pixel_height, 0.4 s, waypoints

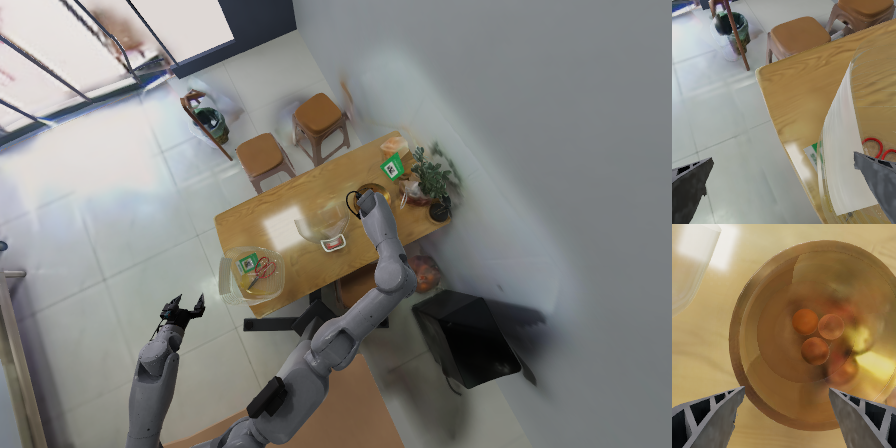R 154 1218 294, 8 98 20, 69 -20 70, 46. L -559 1067 -100, -7 73 68, 100 3 7, 81. Camera 1402, 0 98 17, 100 0 0

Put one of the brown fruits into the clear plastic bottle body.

R376205086511548510501 L192297335500500500501
